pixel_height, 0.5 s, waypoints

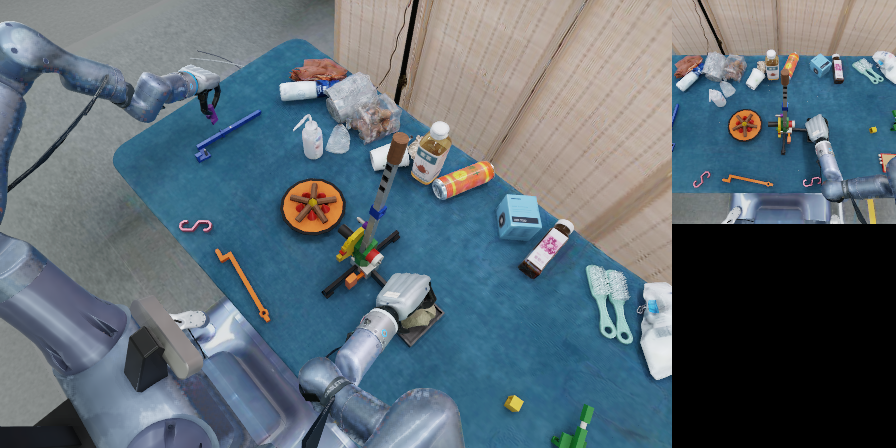R 156 805 216, 25 97 -9, 32 0 95, 88, tips -13 80 136, -21 152 144, -24 79 88, -41 80 80, -57 82 66. L -332 772 744, 7 99 -14, 20 12 97, 14, tips -1 99 115, 19 113 146, 19 78 80, 37 82 73, 54 83 64. Camera 850, 0 89 46, 100 0 0

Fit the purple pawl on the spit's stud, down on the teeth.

R412310084508499503508t500500500i500500500r500500500 L222113106483493491486t500500500i500500500
